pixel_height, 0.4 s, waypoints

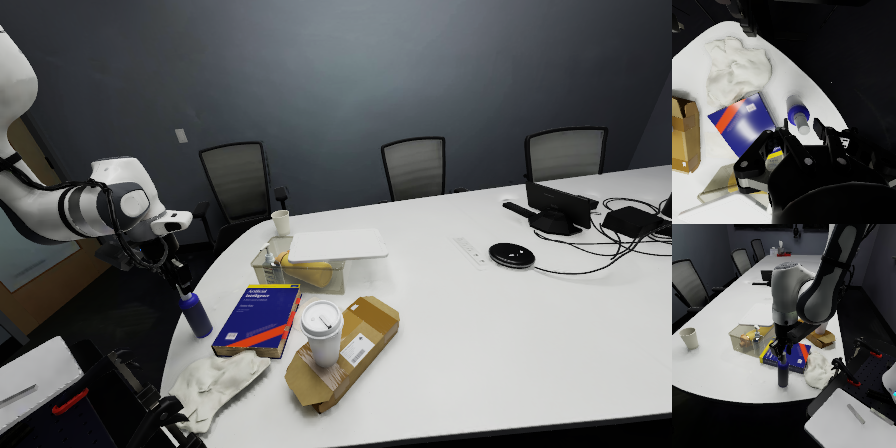R -463 410 512, 0 100 -1, -87 1 50, 49. Camera 590, -5 46 89, 99 11 0

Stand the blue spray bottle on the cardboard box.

R183292163501500501501
